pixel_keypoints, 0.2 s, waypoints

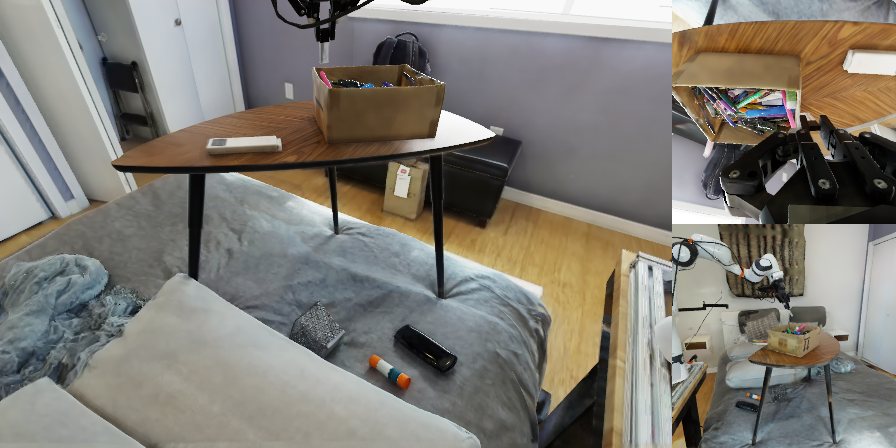R -18 -301 504, -4 42 91, -98 16 -11, 14. Camera 259, 1 -80 -59

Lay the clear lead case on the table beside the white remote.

R487139487488245502476246504
